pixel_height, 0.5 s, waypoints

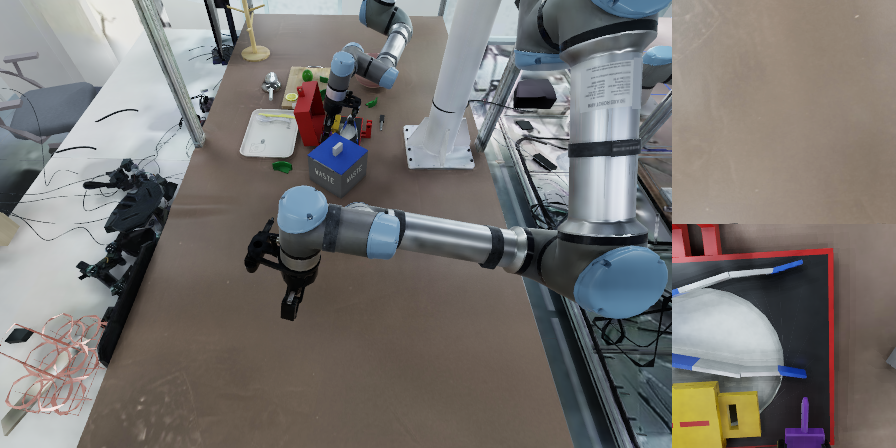R -40 940 1142, -20 98 3, -18 -1 -98, 25. L -88 730 323, -11 99 -5, 24 7 97, 87. Camera 1005, 0 81 58, 100 0 0

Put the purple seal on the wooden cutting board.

R340118086490574492475 L298298275500500500501
